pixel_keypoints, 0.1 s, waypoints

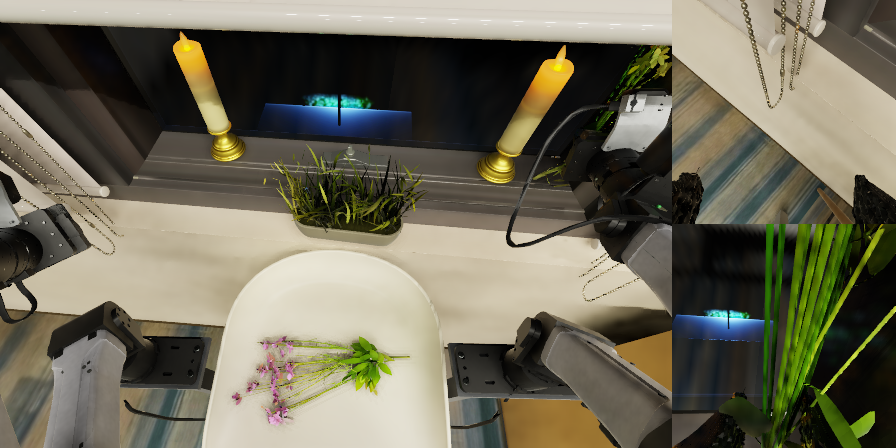R 412 -143 509, 23 -65 72, 97 10 -23, 28. L -417 25 452, -38 -9 92, 83 -48 29, 74. Camera 573, -1 -54 -84

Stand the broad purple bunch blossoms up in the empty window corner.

R779481482730411488766414486 L163549500249503501178551501
